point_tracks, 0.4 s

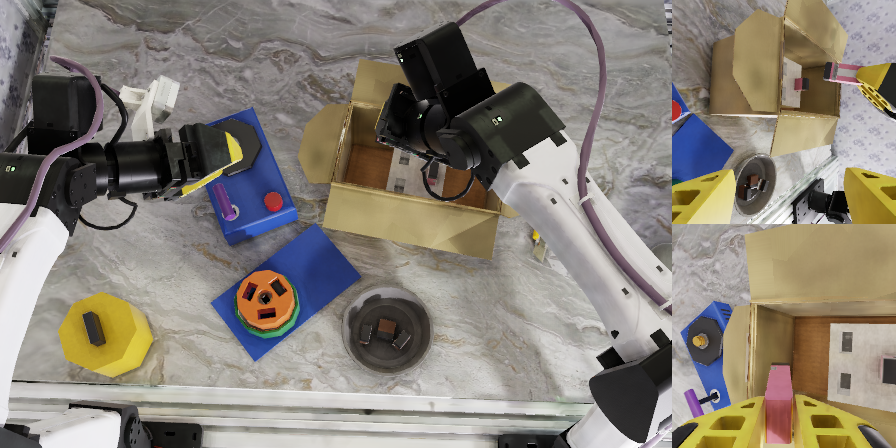R 78 -122 778, -27 -16 95, 91 30 31, 13. L -135 -74 751, 80 -12 59, 55 -24 -80, 54. Camera 935, -2 -35 -94
0: (440.1, 127.5, 0.664)
1: (387.3, 121.1, 0.773)
2: (410.5, 130.2, 0.783)
10: (122.3, 168.8, 0.681)
11: (235.9, 151.9, 0.721)
12: (210.8, 171.7, 0.781)

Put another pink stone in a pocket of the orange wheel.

0: (442.5, 142.2, 0.662)
1: (365.5, 112.9, 0.742)
2: (375.9, 120.2, 0.756)
10: (129.5, 148.3, 0.677)
11: (245.5, 138.4, 0.674)
12: (237.6, 161.3, 0.745)
